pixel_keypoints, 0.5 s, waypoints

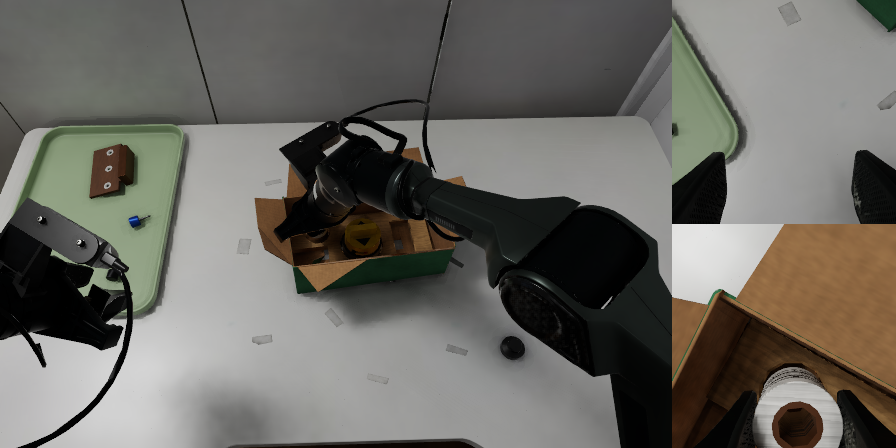R -30 -12 745, -23 22 95, 79 -52 32, 33. L -255 70 532, 28 1 96, 87 42 -26, 52. Camera 698, 0 -53 -85

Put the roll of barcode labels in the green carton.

R499467520470508519492487514 L167620500295620499243572501
